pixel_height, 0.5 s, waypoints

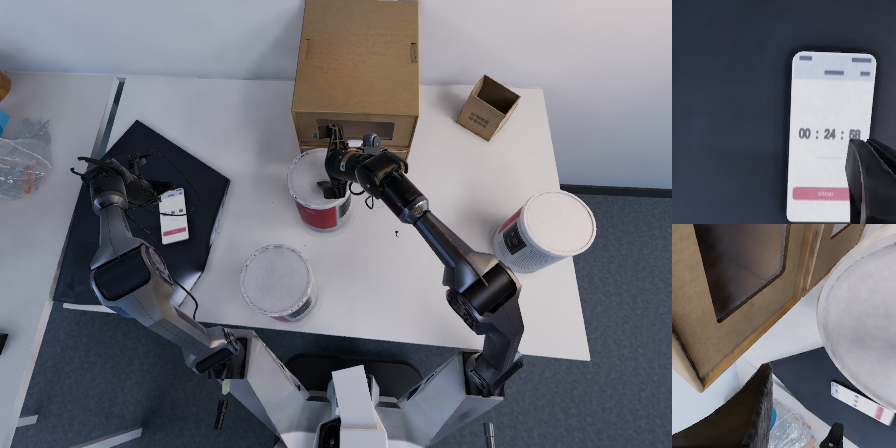R -56 722 416, -51 69 52, 5 62 -78, 99. L -491 855 389, -5 97 23, 97 0 24, 0. Camera 958, -3 94 34, 100 3 0

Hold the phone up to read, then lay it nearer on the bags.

R322163221498499496501 L164207061484501496500
